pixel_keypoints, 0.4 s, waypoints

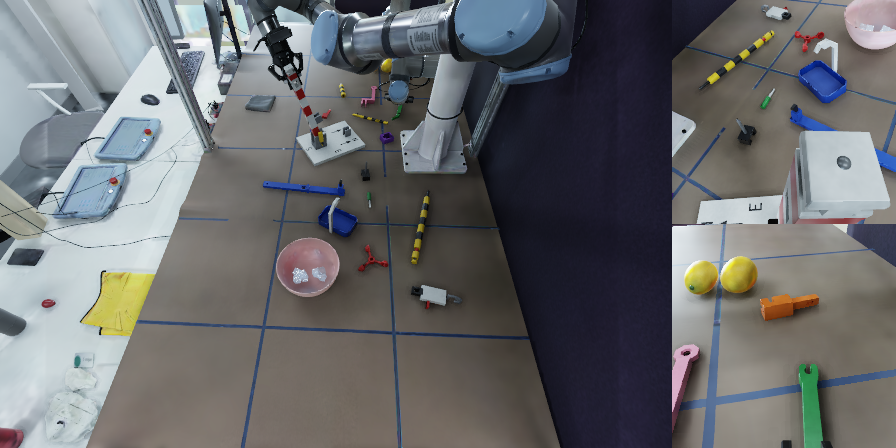R 301 -593 1594, 18 -24 95, 97 18 -14, 23. L -149 -511 1219, 40 84 35, -87 47 -14, 34. Camera 1016, -2 -58 -82

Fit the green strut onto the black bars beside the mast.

R564313506561312503570314502 L445242500452298499467287501
